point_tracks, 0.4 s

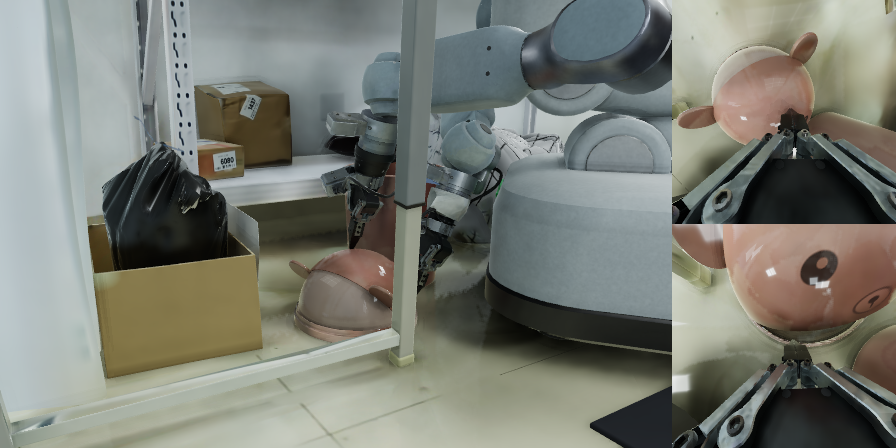R 143 134 1034, -34 94 5, -44 -21 87, 0. L 29 38 1007, -20 88 44, -26 -48 84, 0. Camera 415, 0 -97 -24
0: (434.9, 235.8, 1.027)
1: (415.4, 297.5, 1.025)
2: (409.4, 294.1, 1.042)
10: (366.8, 185.1, 0.954)
11: (350.5, 242.1, 1.015)
12: (353.7, 247.7, 0.999)

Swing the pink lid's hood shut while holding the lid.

0: (435.8, 237.3, 1.030)
1: (416.7, 299.0, 1.029)
2: (410.7, 295.5, 1.046)
10: (370.8, 186.6, 0.966)
11: (356.1, 242.9, 1.028)
12: (358.7, 248.4, 1.010)
